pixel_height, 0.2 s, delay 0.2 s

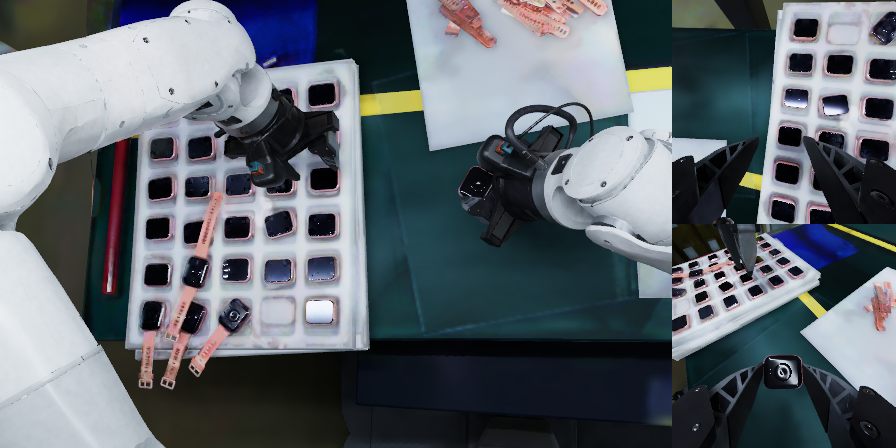R -39 794 203, -58 78 26, 51 9 86, 43. L -255 783 244, 14 97 -19, -99 12 -12, 53. Camera 893, -27 94 20, 96 27 0

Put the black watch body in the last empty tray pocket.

R465173172484542582489 L308147209477448447495
